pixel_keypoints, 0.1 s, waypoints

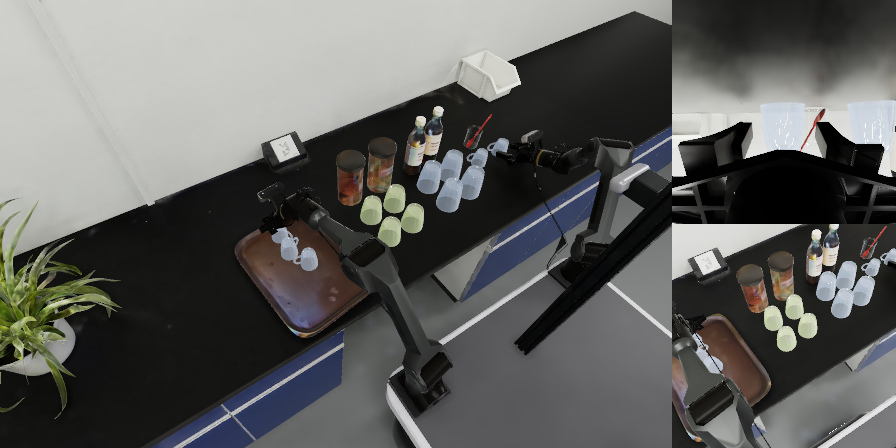R 658 -284 1462, -55 -35 76, -81 44 -38, 69. L -174 -10 1163, -36 18 92, -77 50 -40, 61. Camera 1002, 0 -62 -78

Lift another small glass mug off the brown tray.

R703397487681379488664395485 L453483499434504501453487498
